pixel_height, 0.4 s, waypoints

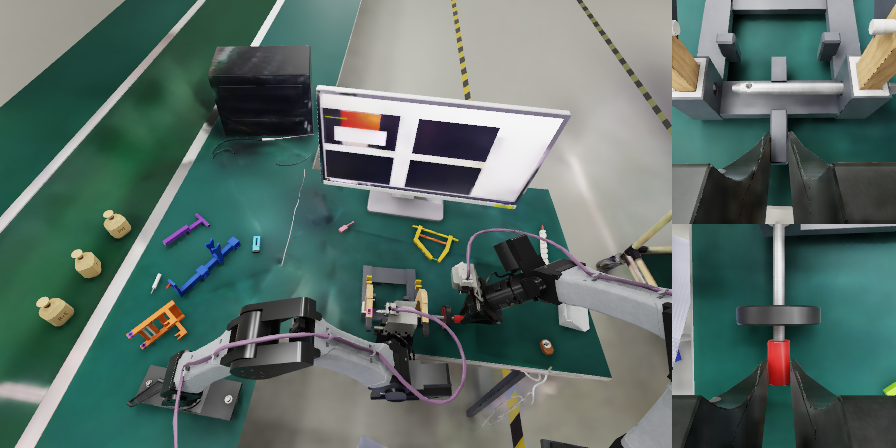R 297 825 358, -70 72 1, 10 9 99, 16. L 124 843 336, 8 39 92, 100 1 -9, 12. Camera 869, 0 79 61, 100 0 0

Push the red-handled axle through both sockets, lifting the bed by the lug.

R462316044500499502484 L389329026500500500488
